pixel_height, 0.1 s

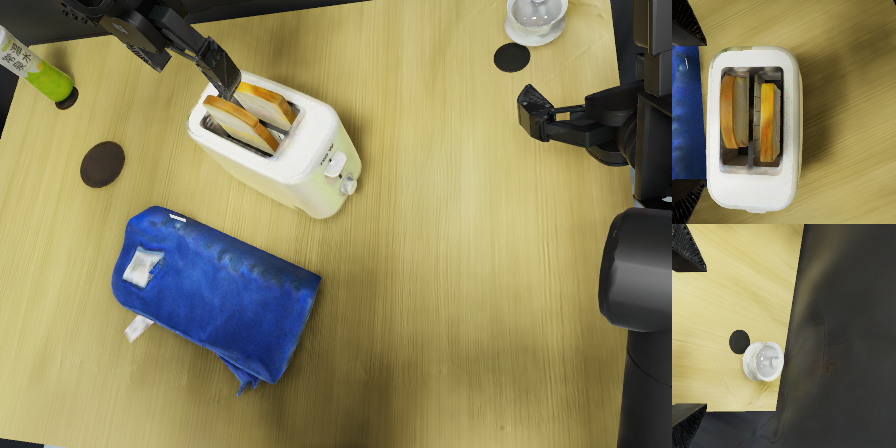R 148 498 318, -15 60 79, 98 2 18, 108. L -283 448 344, 0 100 0, 86 0 -50, 108. Camera 712, -24 92 31, 97 25 0

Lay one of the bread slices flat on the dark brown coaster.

L207087259500500500495
